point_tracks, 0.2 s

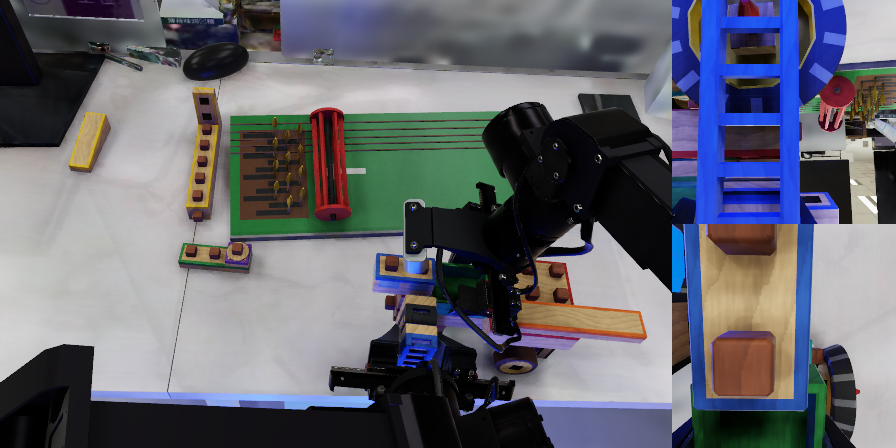R 133 70 646, -34 53 77, 6 -81 58, 52. L 82 116 620, 1 -43 90, -99 -10 -3, 31. Camera 700, 5 -57 -82
0: (521.1, 230.9, 0.553)
1: (458.9, 317.0, 0.625)
2: (455.3, 260.3, 0.667)
10: (427.9, 416.4, 0.511)
11: (389.3, 331.8, 0.619)
12: (437.1, 336.1, 0.620)

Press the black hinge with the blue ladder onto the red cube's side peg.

0: (520.7, 230.5, 0.555)
1: (459.2, 299.8, 0.640)
2: (457.6, 275.2, 0.658)
10: (427.9, 413.0, 0.513)
11: (405.4, 331.6, 0.622)
12: (424.1, 333.3, 0.622)
